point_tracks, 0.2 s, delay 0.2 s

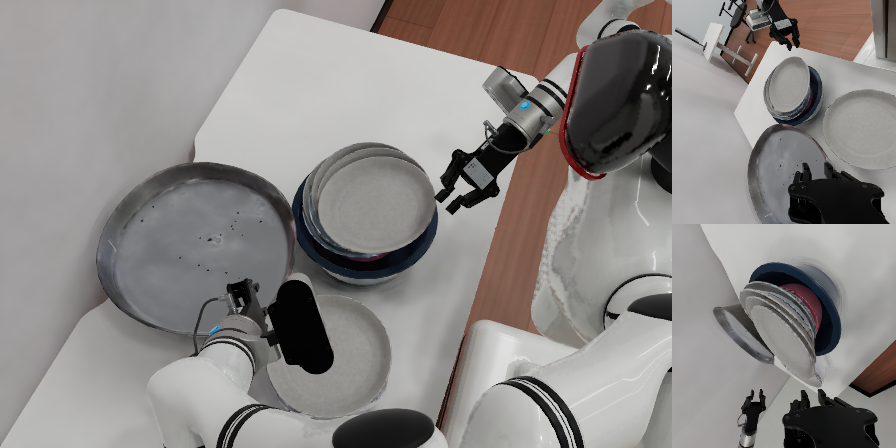R 166 -34 977, -70 71 8, 69 63 36, 19. L -103 99 845, 1 -19 98, 30 94 18, 26. Camera 1023, 0 -52 -86
0: (507.2, 142.1, 0.967)
1: (440.3, 192.3, 0.970)
2: (456.8, 209.3, 0.984)
10: (240.8, 334.8, 0.727)
11: (261.1, 318.2, 0.849)
12: (249.5, 285.0, 0.841)

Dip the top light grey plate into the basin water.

0: (508.5, 149.6, 0.970)
1: (443.3, 201.3, 0.971)
2: (460.1, 217.8, 0.983)
10: (240.7, 334.8, 0.726)
11: (260.9, 318.4, 0.848)
12: (249.2, 285.0, 0.840)
